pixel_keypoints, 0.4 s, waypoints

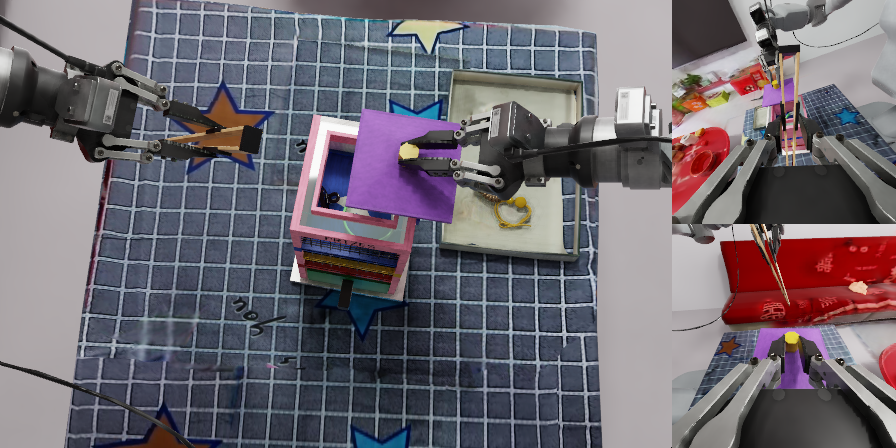R 78 -74 823, -90 -3 44, 17 -95 27, 20. L -121 -81 754, 85 19 50, -18 98 -6, 23. Camera 1155, 0 -27 -96

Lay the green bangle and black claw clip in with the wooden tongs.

R646397506534410508538384501 L249364539360424554365395551
